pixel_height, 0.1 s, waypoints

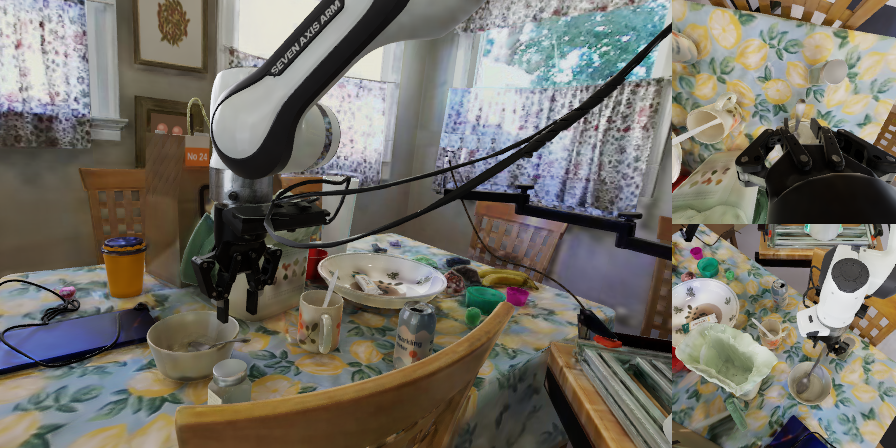R -127 274 558, 0 100 -2, -72 -1 -69, 45. Camera 408, 2 22 97, 100 -8 0

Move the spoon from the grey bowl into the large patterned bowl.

R237336091502499500497
